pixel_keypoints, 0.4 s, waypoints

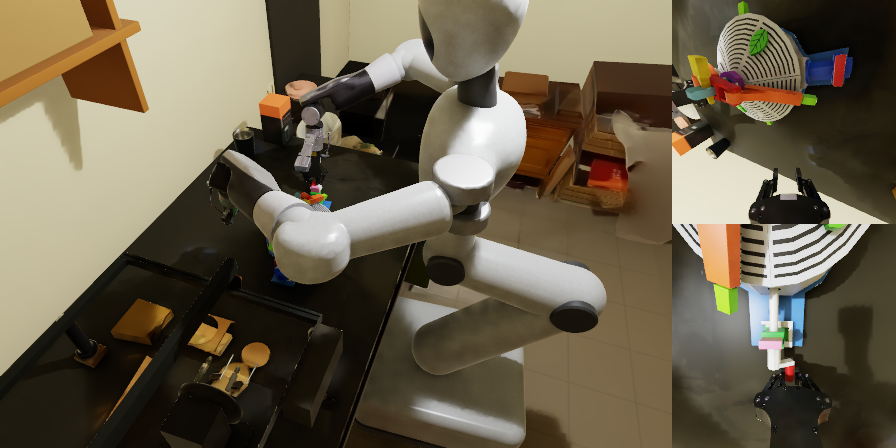R -75 -131 1493, -4 84 54, -97 -16 18, 15. L -282 -27 1203, -20 27 94, -35 88 -32, 32. Camera 976, 0 -72 -69

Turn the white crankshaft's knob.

R479382484482433485475431484 L397464500395496501401475499
